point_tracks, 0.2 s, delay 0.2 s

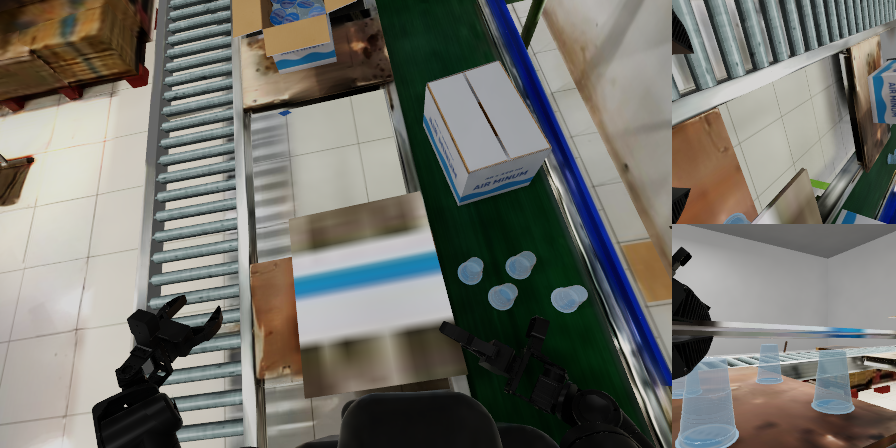R 252 241 854, -84 -44 33, 17 37 91, 7. L -317 185 908, 33 -54 77, 94 20 -26, 94. Camera 1032, -16 -37 -92
0: (496.8, 357.8, 0.815)
1: (446.3, 328.1, 0.842)
2: (445.0, 329.5, 0.867)
10: (173.3, 338.0, 0.815)
11: (226.5, 305.8, 0.893)
12: (186.6, 293.8, 0.923)

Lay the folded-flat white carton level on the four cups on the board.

0: (495.6, 357.8, 0.824)
1: (445.5, 328.5, 0.854)
2: (444.6, 329.5, 0.873)
